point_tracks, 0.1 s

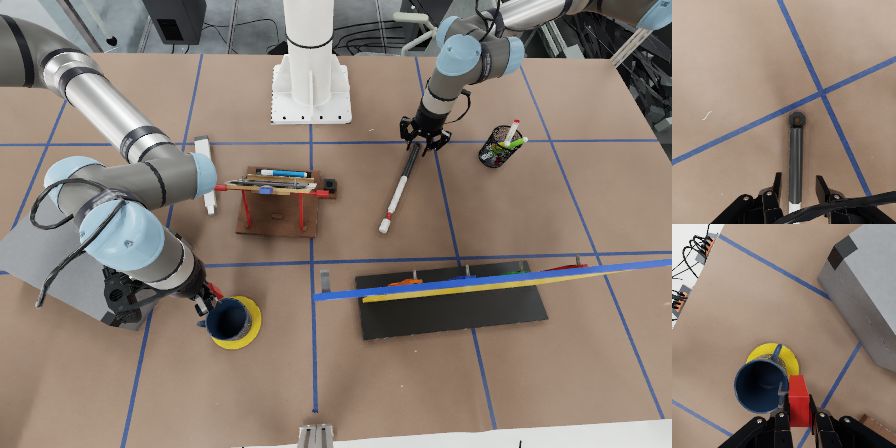R -266 140 645, -4 42 91, -54 -77 34, 23. L 235 -218 910, -4 42 91, 92 38 -13, 45. Camera 804, 5 -41 -91
0: (183.6, 275.8, 0.536)
1: (211.3, 300.5, 0.638)
2: (203.0, 283.0, 0.652)
10: (429.6, 119.4, 0.801)
11: (427.3, 152.9, 0.905)
12: (406.1, 145.2, 0.914)

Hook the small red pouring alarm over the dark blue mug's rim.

0: (189.9, 278.9, 0.561)
1: (213.3, 297.5, 0.666)
2: (209.4, 289.5, 0.673)
10: (429.7, 119.4, 0.801)
11: (427.3, 153.0, 0.905)
12: (406.1, 145.2, 0.914)
